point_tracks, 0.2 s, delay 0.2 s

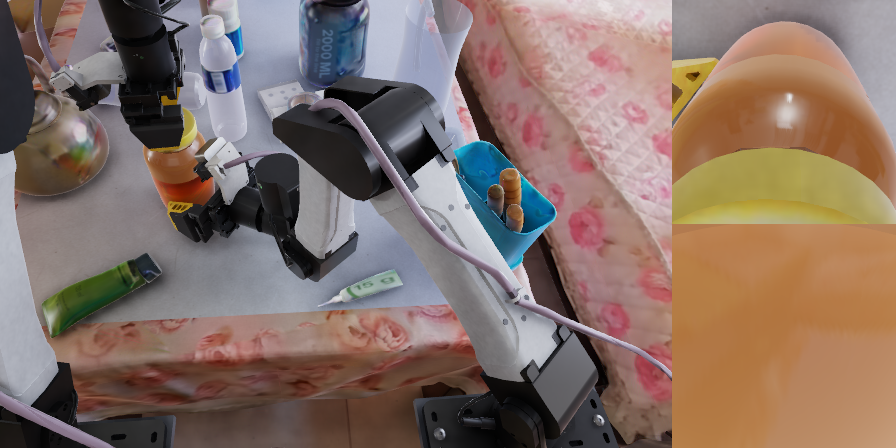R -215 -55 718, -89 -31 35, 46 -71 54, 82. L -222 -133 621, -6 58 81, -19 -81 56, 69. Camera 608, 6 -57 -82
0: (260.1, 211.0, 0.676)
1: (172.8, 211.0, 0.690)
2: (214.6, 165.8, 0.745)
10: (142.1, 41.3, 0.524)
11: (167.6, 100.7, 0.646)
12: (166.6, 147.2, 0.596)

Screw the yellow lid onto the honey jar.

0: (260.1, 211.0, 0.676)
1: (174.6, 209.2, 0.692)
2: (213.1, 167.4, 0.743)
10: (143.2, 43.2, 0.525)
11: (182.8, 105.8, 0.645)
12: (151.3, 144.1, 0.601)
